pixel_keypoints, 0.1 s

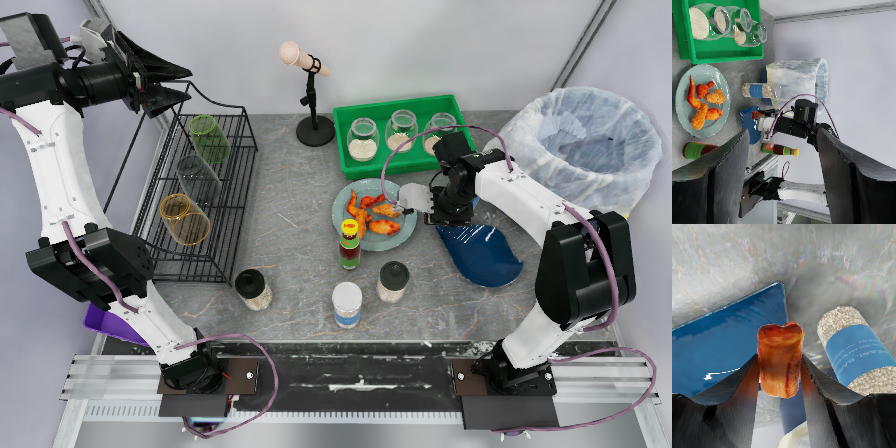R 271 -13 879, -6 33 94, 4 -94 33, 29. L -270 -245 657, 69 -43 57, 37 -47 -80, 48. Camera 860, -3 -50 -87

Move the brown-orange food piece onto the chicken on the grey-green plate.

R618445486599487489599475480 L275316500347269503346310497
